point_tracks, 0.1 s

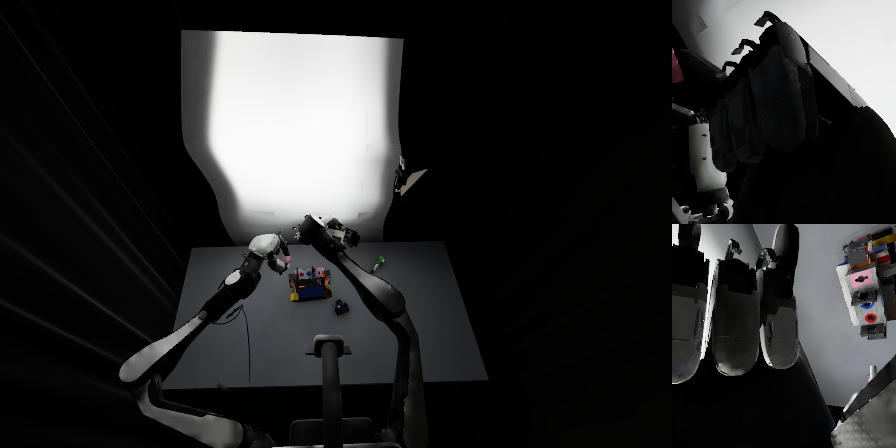R 31 100 1037, 35 84 41, 1 44 -90, 89, tips 24 135 75, 30 18 84, 25 75 10, 40 75 -2, 55 74 -17. L -171 125 1061, 88 19 44, -8 -84 53, 18, tips 35 -95 68, 35 -49 70, 16 -73 11, 30 -72 -4, 44 -72 -18. Camera 1192, 3 -62 -79
0: (332.4, 223.8, 0.988)
1: (344.4, 245.1, 1.086)
2: (345.6, 262.0, 0.988)
3: (0.024, 0.135, 0.075)
4: (0.030, 0.018, 0.084)
5: (0.025, 0.075, 0.010)
6: (0.040, 0.075, -0.002)
7: (0.055, 0.074, -0.017)
10: (253.2, 254.4, 1.008)
11: (287.4, 254.7, 1.071)
12: (287.3, 264.6, 1.050)
13: (0.035, -0.095, 0.068)
14: (0.035, -0.049, 0.070)
15: (0.016, -0.073, 0.011)
16: (0.030, -0.072, -0.004)
17: (0.044, -0.072, -0.018)

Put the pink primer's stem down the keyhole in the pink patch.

0: (330.8, 225.2, 0.991)
1: (343.8, 246.6, 1.089)
2: (343.8, 263.9, 0.985)
10: (264.3, 251.9, 1.013)
11: (298.5, 253.4, 1.065)
12: (298.7, 258.4, 1.054)
